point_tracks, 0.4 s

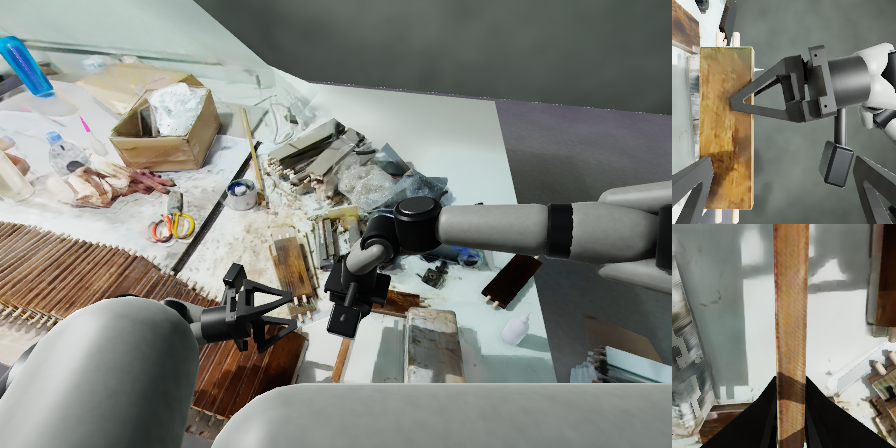R 34 169 607, -4 82 58, -95 -20 22, 14. L -81 150 563, 98 -14 12, -1 -70 -71, 89. Base. Camera 668, -1 -70 -71
0: (359.9, 268.1, 0.538)
1: (363.6, 319.1, 0.603)
2: (345.5, 314.2, 0.611)
10: (215.3, 324.4, 0.548)
11: (284.2, 294.6, 0.524)
12: (291.4, 327.5, 0.602)
base: (0.000, 0.000, 0.000)

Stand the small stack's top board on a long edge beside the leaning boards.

0: (358.0, 282.1, 0.567)
1: (360.1, 328.9, 0.633)
2: (346.1, 324.9, 0.639)
10: (214.0, 324.5, 0.547)
11: (283.0, 294.6, 0.523)
12: (290.2, 327.9, 0.601)
